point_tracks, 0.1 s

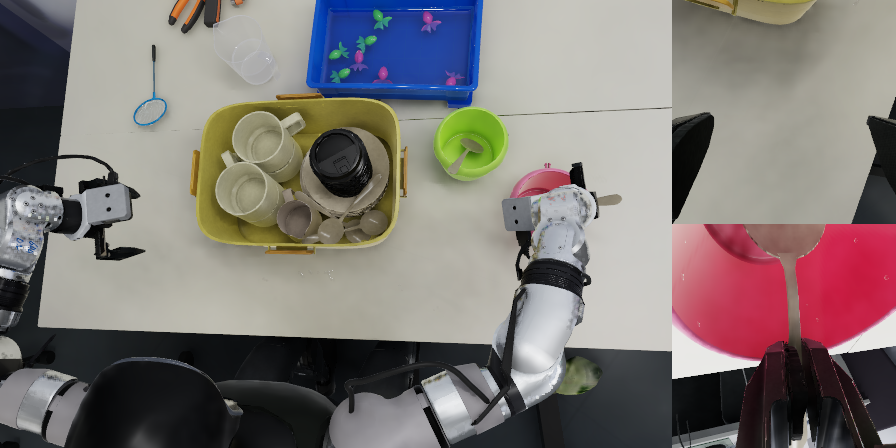R 367 -30 731, 55 -9 83, -16 -99 -1, 9. L -313 0 760, 51 9 86, 18 96 -21, 83. Camera 874, -18 -16 -97
0: (567.4, 209.4, 0.631)
1: (580.9, 213.3, 0.731)
2: (577.9, 194.5, 0.731)
10: (59.6, 215.6, 0.657)
11: (139.0, 256.0, 0.749)
12: (132.9, 192.8, 0.771)

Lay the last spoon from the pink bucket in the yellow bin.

0: (580.6, 205.8, 0.610)
1: (591.7, 206.6, 0.710)
2: (589.7, 193.1, 0.710)
10: (59.6, 215.8, 0.658)
11: (139.0, 256.1, 0.749)
12: (133.0, 192.9, 0.771)
